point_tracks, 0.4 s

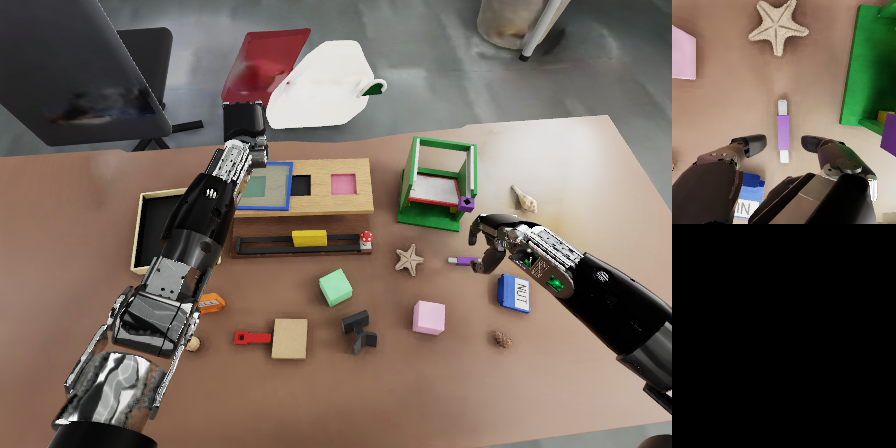R 265 55 663, -19 44 88, 8 -89 46, 33, tips 15 22 149, 1 76 146, -6 34 79, -21 38 75, -39 42 75. L -153 -193 693, -12 -28 95, -12 -95 -29, 40, tips -45 12 141, -33 75 137, -20 31 71, -5 35 68, 12 40 69. Camera 667, 0 -46 -89
0: (513.1, 225.3, 0.558)
1: (474.8, 265.2, 0.651)
2: (471.9, 240.1, 0.675)
3: (0.015, 0.022, 0.149)
4: (0.001, 0.076, 0.146)
5: (-0.006, 0.034, 0.079)
6: (-0.021, 0.038, 0.075)
7: (-0.039, 0.042, 0.075)
10: (254.2, 129.0, 0.579)
11: (257.7, 112.8, 0.684)
12: (263.1, 143.5, 0.702)
13: (-0.045, 0.012, 0.141)
14: (-0.033, 0.075, 0.137)
15: (-0.020, 0.031, 0.071)
16: (-0.005, 0.035, 0.068)
17: (0.012, 0.040, 0.069)

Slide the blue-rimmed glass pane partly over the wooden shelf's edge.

0: (513.0, 225.5, 0.558)
1: (475.0, 266.8, 0.650)
2: (471.8, 238.9, 0.677)
4: (0.001, 0.075, 0.146)
10: (254.8, 130.0, 0.580)
11: (258.5, 114.2, 0.686)
12: (263.7, 143.6, 0.703)
14: (-0.033, 0.076, 0.137)
